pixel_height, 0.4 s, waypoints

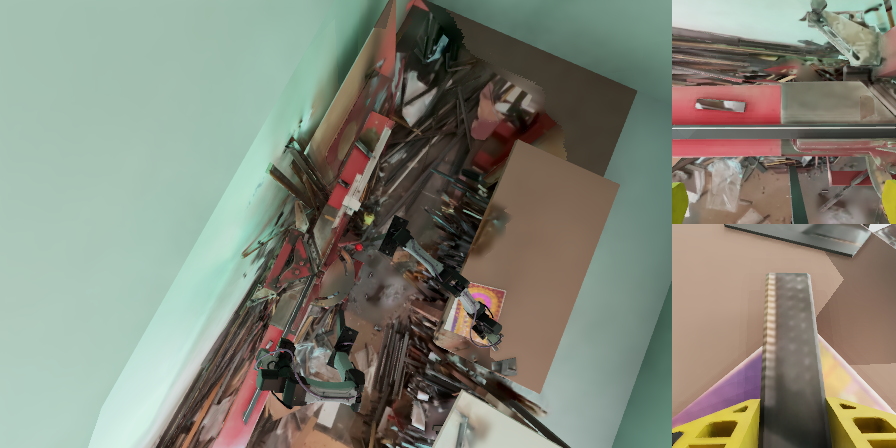R 789 1548 -442, 47 56 -68, -82 0 -57, 28. L -239 1183 -410, -41 89 19, 41 0 91, 94. Camera 1578, 0 100 9, 100 0 0

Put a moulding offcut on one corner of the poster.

R487335029500500500521 L276354395
